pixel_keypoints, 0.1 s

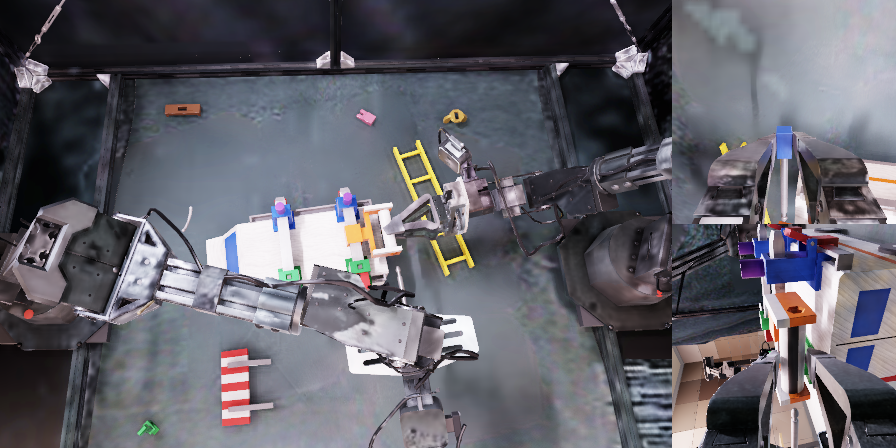R 83 9 721, -97 21 11, 17 30 94, 17. L 105 161 665, 17 29 94, -97 20 11, 12. Camera 822, 1 -34 -94

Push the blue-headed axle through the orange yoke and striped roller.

R638484501557505506558514499 L574666500568678499583674501
